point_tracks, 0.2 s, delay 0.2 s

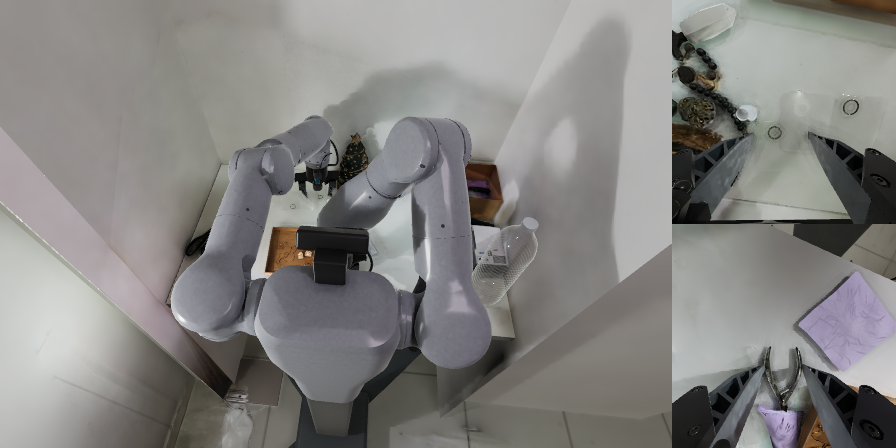R 11 150 1049, -1 60 80, -97 20 -16, 42. L -62 -103 1236, 0 59 81, -99 8 -7, 67. Camera 944, 0 -60 -80
0: (340.5, 254.4, 0.953)
1: (350.3, 274.4, 1.054)
2: (329.2, 279.2, 1.044)
10: (316.0, 167.9, 1.139)
11: (304.4, 194.4, 1.234)
12: (330.3, 192.4, 1.239)

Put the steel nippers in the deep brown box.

0: (342.9, 243.7, 0.931)
1: (345.7, 266.6, 1.029)
2: (338.7, 268.2, 1.026)
10: (316.2, 167.3, 1.137)
11: (304.7, 194.0, 1.231)
12: (330.9, 191.9, 1.237)
